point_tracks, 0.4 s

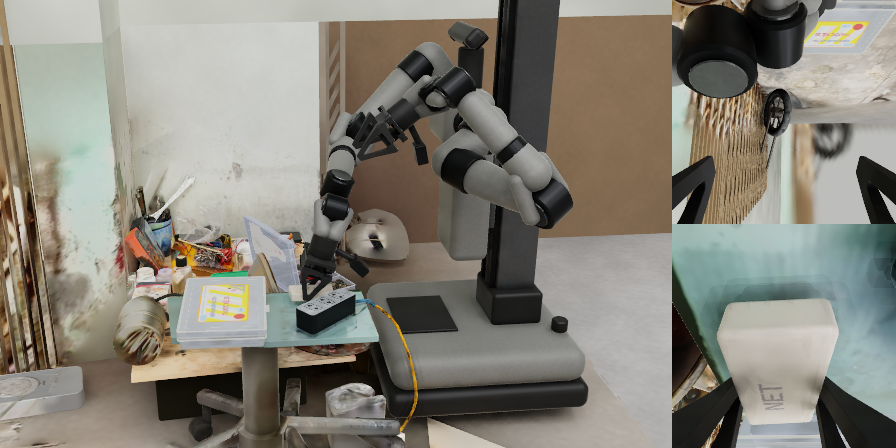R -62 145 1693, -32 90 30, 8 34 -94, 44. L 51 -154 1614, -77 61 16, 8 35 -93, 89. Camera 946, 0 -94 -34
0: (324.8, 241.9, 1.657)
1: (306.4, 285.2, 1.723)
2: (307.8, 297.7, 1.663)
10: (406.7, 111.9, 1.595)
11: (363.8, 156.0, 1.563)
12: (357.7, 142.3, 1.665)

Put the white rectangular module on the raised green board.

0: (325.4, 246.0, 1.658)
1: (307.2, 290.5, 1.719)
2: (308.7, 301.3, 1.667)
